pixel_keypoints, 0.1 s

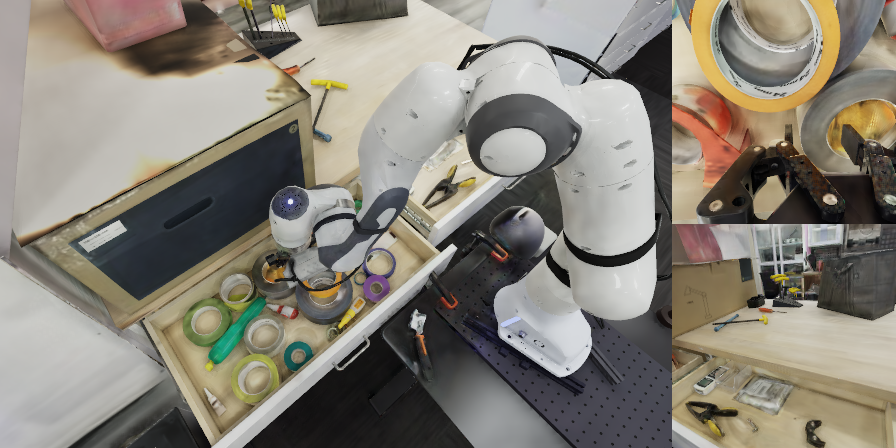R -116 99 982, -8 41 91, -86 43 -27, 52. Camera 800, 0 -54 -84

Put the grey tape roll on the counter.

R457536519470549518444569516
